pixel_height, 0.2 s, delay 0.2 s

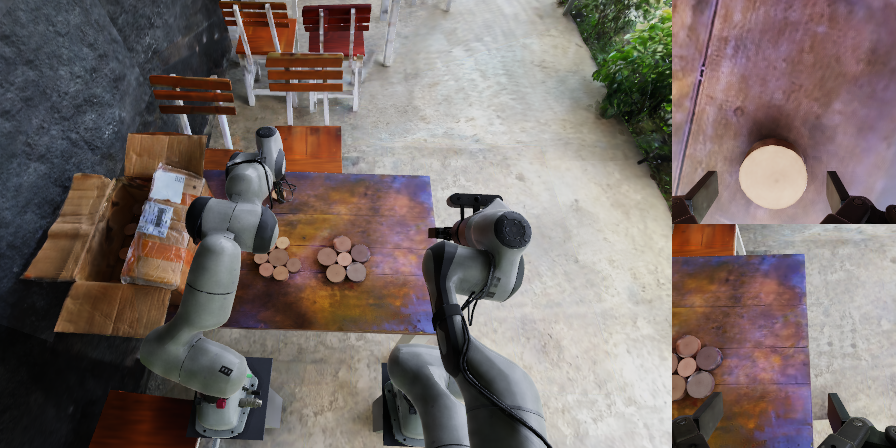R 329 892 487, 2 89 46, 100 -1 -4, 87. L -214 1258 872, 0 100 0, -26 0 96, 88. Camera 1277, 1 86 50, 100 -1 0

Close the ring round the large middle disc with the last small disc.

R452235385500500500501 L280194016500500500500
